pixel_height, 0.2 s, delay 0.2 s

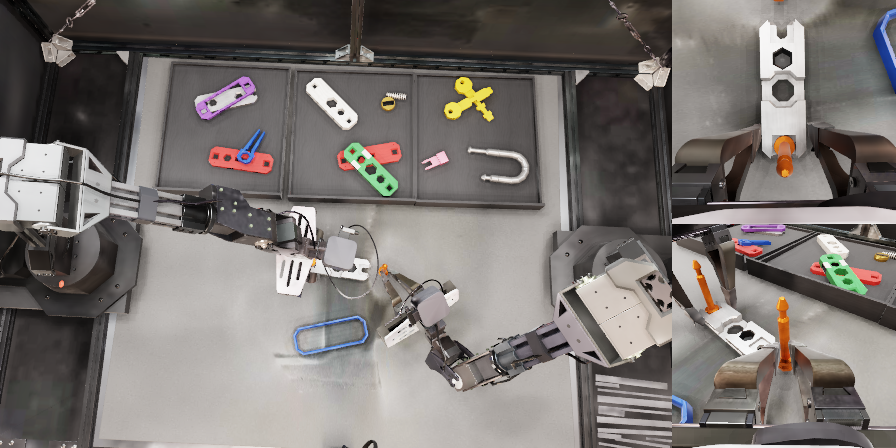R 93 1020 154, -53 34 78, 83 0 56, 6. L -33 1044 180, 33 94 -6, -17 0 -98, 38. Camera 1061, 0 97 23, 100 0 0

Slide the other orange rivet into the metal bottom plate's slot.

R386275036500500500494 L316262017500500500462
